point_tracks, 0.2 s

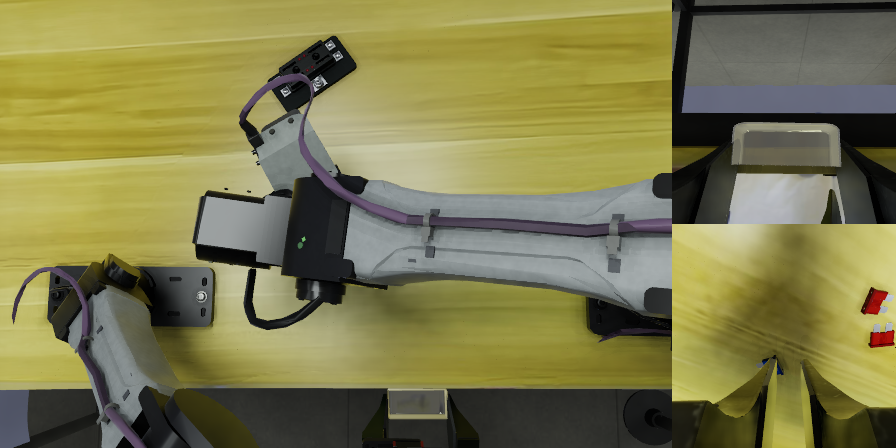R 7 16 660, -1 -17 99, 87 -49 -8, 16. L 93 211 685, 8 -33 94, -100 1 9, 66. Camera 697, -10 -13 -99
0: (345.1, 264.6, 0.542)
1: (328.1, 247.0, 0.661)
2: (356.7, 230.9, 0.658)
10: (423.6, 488.6, 0.572)
11: (379.6, 409.1, 0.688)
12: (456.1, 410.3, 0.681)

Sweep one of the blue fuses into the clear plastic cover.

0: (343.2, 272.2, 0.569)
1: (323.3, 245.5, 0.687)
2: (350.5, 230.8, 0.684)
10: (422.8, 487.9, 0.572)
11: (396.4, 408.0, 0.686)
12: (437.0, 408.5, 0.682)
